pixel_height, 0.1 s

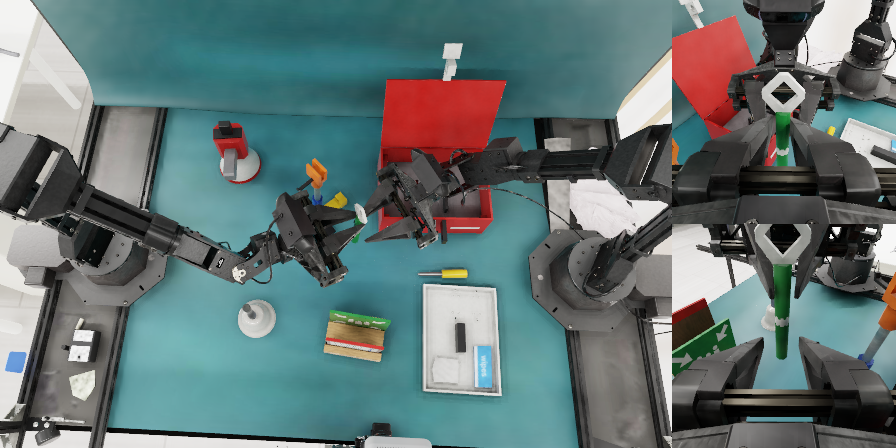R 54 807 287, -87 22 -45, -46 -1 89, 34. L 33 753 276, 87 23 43, 44 1 -90, 11. Camera 988, 0 94 34, 100 0 0

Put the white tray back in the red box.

R397241169507482478501 L339225238499498500489
